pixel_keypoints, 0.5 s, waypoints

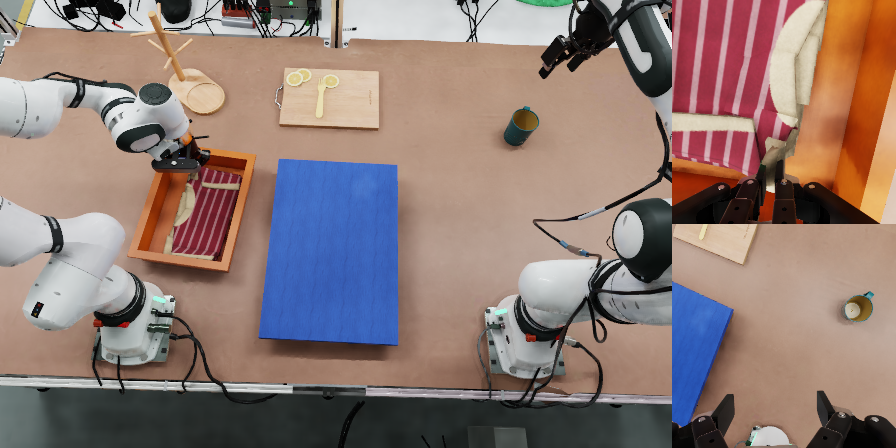R 477 -329 1000, -18 42 89, 90 -28 32, 79. L -426 -168 1386, -4 38 93, -100 -1 -3, 12. Camera 1282, 2 -40 -92

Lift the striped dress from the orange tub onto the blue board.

R751212493697285493729272494 L341376474350409476356410476
